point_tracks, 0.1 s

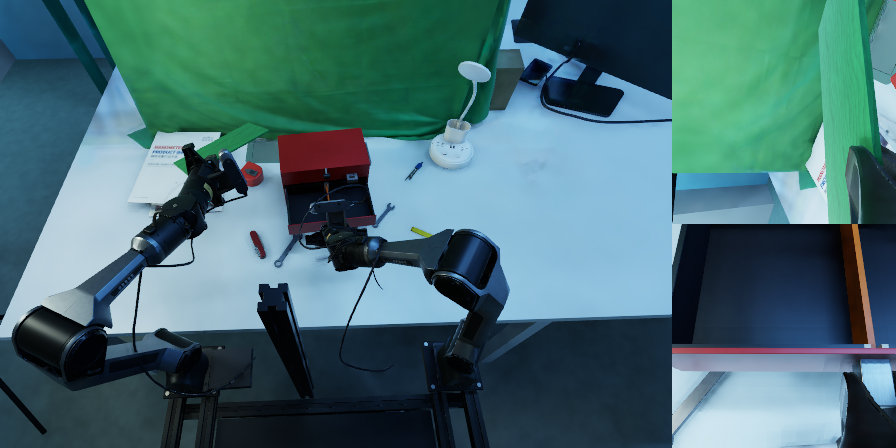R -6 16 963, -10 -17 98, 99 -12 8, 16. L -274 -140 840, -5 -60 80, 27 76 59, 4. Camera 914, 0 -54 -84
0: (338.4, 240.2, 0.846)
1: (326.5, 231.2, 0.962)
2: (340.6, 229.6, 0.965)
10: (199.4, 189.0, 0.744)
11: (215.1, 165.3, 0.847)
12: (210.1, 156.0, 0.833)

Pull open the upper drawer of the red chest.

0: (338.8, 242.4, 0.842)
1: (328.1, 233.2, 0.959)
2: (339.7, 231.8, 0.961)
10: (199.5, 189.0, 0.744)
11: (214.7, 164.6, 0.846)
12: (210.5, 156.8, 0.834)
